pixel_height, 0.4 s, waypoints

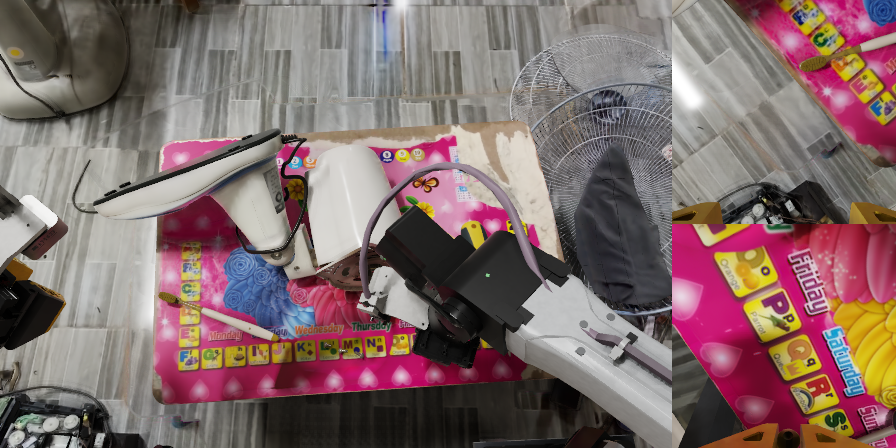R 129 637 87, 2 100 0, 35 0 94, 6. L -303 506 109, 21 94 26, 80 -1 -60, 40. Camera 739, 0 94 33, 100 0 0

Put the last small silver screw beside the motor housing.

R349360070500488500494 L035287233500500500499
